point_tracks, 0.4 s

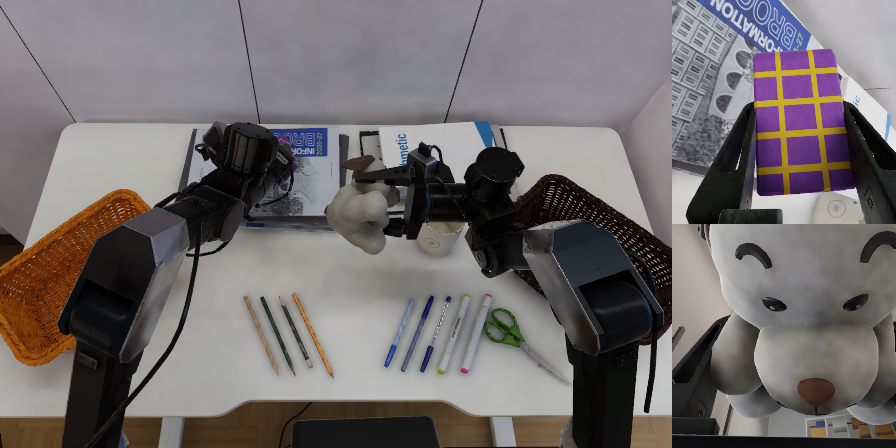R 41 -31 745, -100 0 -1, -1 70 72, 88. L -102 -112 892, 22 -40 89, 66 -61 -44, 51. Camera 873, 2 -49 -87
0: (446.9, 203.0, 0.747)
1: (366.4, 174.2, 0.706)
2: (362.5, 228.5, 0.784)
10: (252.1, 182.5, 0.785)
11: (289.6, 145.7, 0.876)
12: (264.8, 173.0, 0.907)

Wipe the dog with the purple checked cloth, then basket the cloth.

0: (446.9, 203.1, 0.747)
1: (365.9, 181.5, 0.716)
2: (363.0, 222.7, 0.774)
10: (240.5, 183.9, 0.784)
11: (297.4, 147.1, 0.847)
12: (290.3, 168.3, 0.880)
